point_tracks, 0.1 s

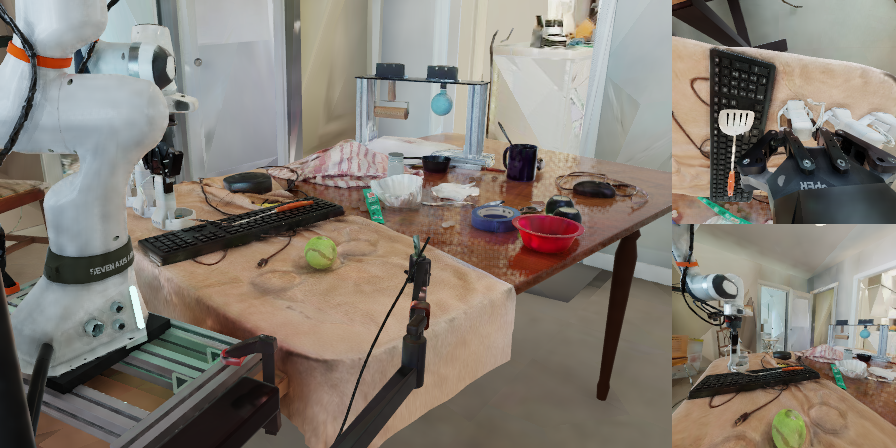R -389 -85 1382, -1 94 34, -76 -23 61, 31. Camera 492, 0 -94 -34
0: (158.5, 133.4, 1.341)
1: (170.2, 188.4, 1.366)
2: (156.8, 184.1, 1.398)

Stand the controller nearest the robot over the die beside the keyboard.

0: (158.3, 133.0, 1.340)
1: (175.4, 189.8, 1.352)
2: (151.6, 182.1, 1.408)
